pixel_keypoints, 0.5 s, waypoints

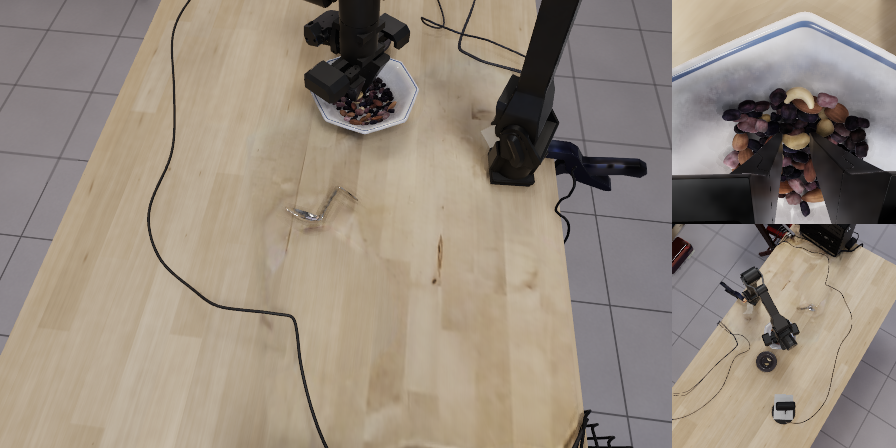R 38 -223 748, 3 48 88, 68 -65 33, 18. Camera 597, 0 -45 -89

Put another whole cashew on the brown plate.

R523189467516295473529278471
